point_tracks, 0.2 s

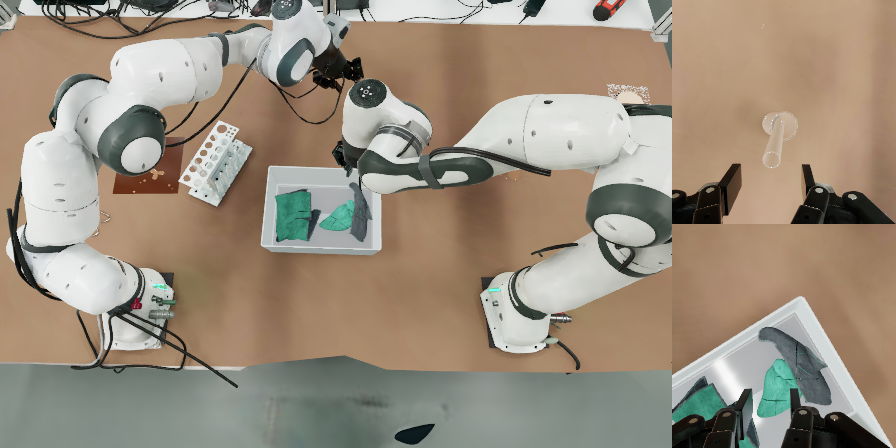R 52 -126 1074, -1 31 95, 85 51 -16, 35. L 36 -394 1158, 40 15 90, 91 -16 -38, 51. Camera 1162, 2 -32 -95
0: (358.2, 155.1, 0.960)
1: (346.6, 171.2, 1.079)
2: (364.5, 181.4, 1.070)
10: (331.3, 64.6, 1.049)
11: (360.4, 82.2, 1.144)
12: (337.3, 89.3, 1.171)

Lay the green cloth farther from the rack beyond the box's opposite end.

0: (341.2, 170.6, 0.994)
1: (332.6, 185.3, 1.111)
2: (347.5, 194.9, 1.103)
10: (331.3, 64.2, 1.048)
11: (360.3, 81.7, 1.143)
12: (337.3, 88.9, 1.170)
